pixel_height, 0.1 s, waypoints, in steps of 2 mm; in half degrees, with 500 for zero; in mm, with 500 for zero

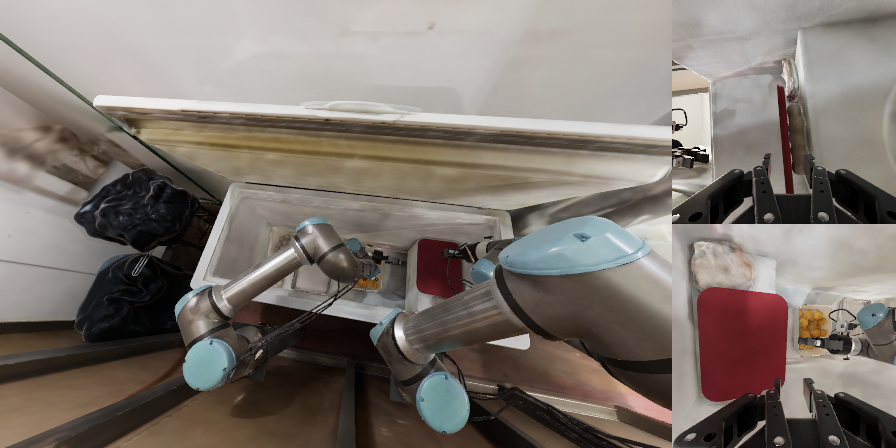R 407 919 214, -31 93 18, -94 -33 12, 31. L 270 1134 222, 96 -3 -28, 6 99 9, 44. Camera 1448, -7 92 38, 100 8 0

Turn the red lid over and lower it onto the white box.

R448255264501500500499 L405261155489494508501
